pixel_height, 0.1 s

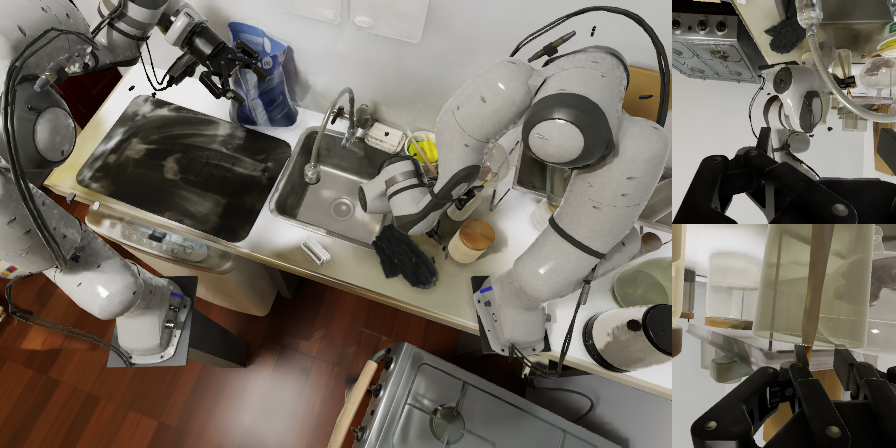R 385 941 540, 93 25 27, -30 10 95, 30. L -183 704 648, 74 49 -46, 49 9 87, 89. Camera 1070, 0 91 41, 100 0 0

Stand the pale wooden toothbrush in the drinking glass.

R466182151498497501499 L256092366500500500500
